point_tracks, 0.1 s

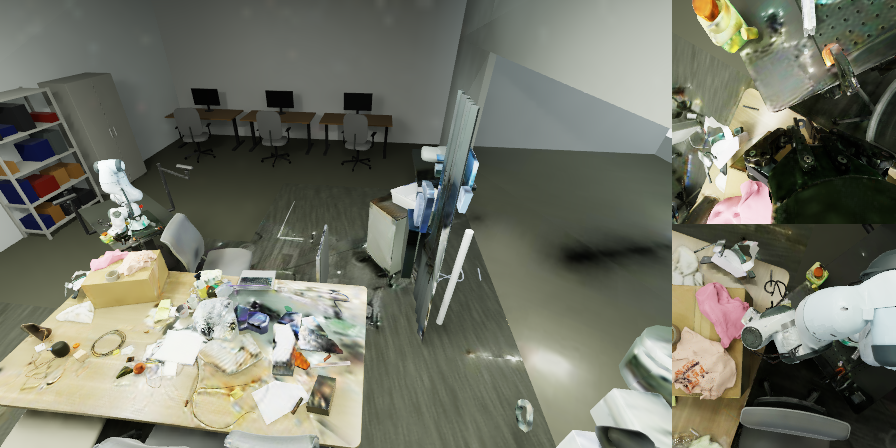R -1856 167 2753, -26 71 65, 91 -5 41, 19. Camera 1971, 0 -82 -57
0: (121.4, 233.6, 2.675)
1: (121.3, 243.2, 2.745)
2: (126.6, 242.9, 2.761)

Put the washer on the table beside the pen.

0: (115.1, 235.5, 2.655)
1: (116.8, 244.8, 2.732)
2: (119.5, 244.8, 2.739)
